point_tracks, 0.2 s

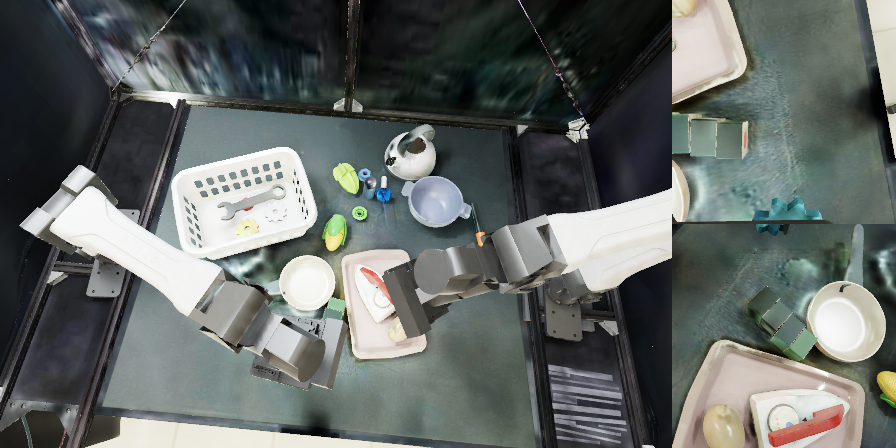R 125 123 703, -59 36 72, -37 -92 16, 50. L -94 225 696, 31 49 81, -25 87 -43, 50. Camera 832, 2 -41 -91
0: (461.5, 275.3, 0.616)
1: (414.2, 312.2, 0.698)
2: (398.6, 275.0, 0.709)
10: (249.4, 333.7, 0.598)
11: (276.2, 372.3, 0.681)
12: (288.6, 332.3, 0.711)

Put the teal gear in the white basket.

0: (486.3, 296.5, 0.626)
1: (440.8, 332.0, 0.710)
2: (424.6, 294.8, 0.725)
10: (230.2, 274.6, 0.594)
11: (268.6, 312.0, 0.678)
12: (275.8, 296.1, 0.690)
